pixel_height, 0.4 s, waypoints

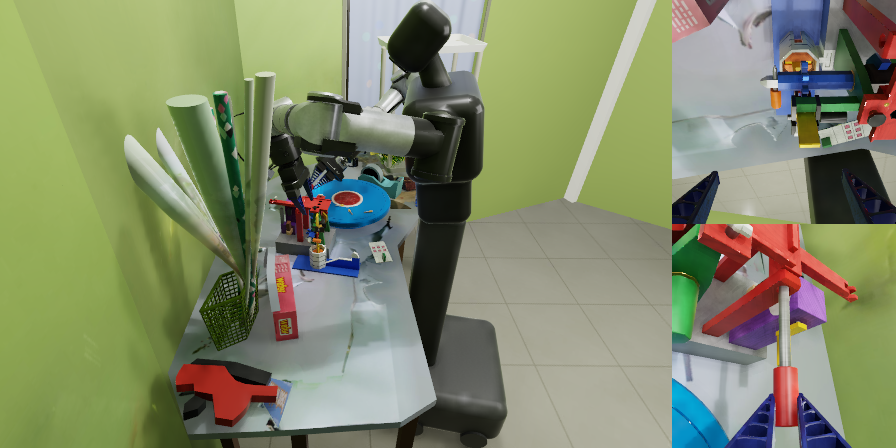R -86 711 1275, -63 50 -59, -69 -71 14, 16. L -86 633 1021, 27 96 -5, 20 0 98, 81. Camera 886, 0 57 82, 100 0 0

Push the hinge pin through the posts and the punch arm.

R312187175500500500484 L307206252500500500501
